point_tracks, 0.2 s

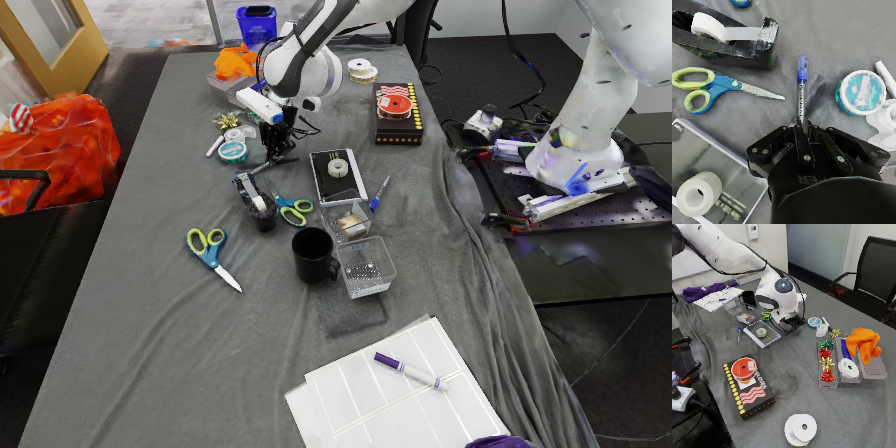R -178 -176 976, -30 77 56, -67 -59 45, 11. Camera 679, 0 -61 -79
0: (280.4, 119.0, 0.909)
1: (274.3, 162.8, 0.969)
2: (267.7, 157.2, 0.983)

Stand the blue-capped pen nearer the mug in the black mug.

0: (281.2, 92.4, 0.851)
1: (273.8, 139.9, 0.913)
2: (269.1, 136.1, 0.922)
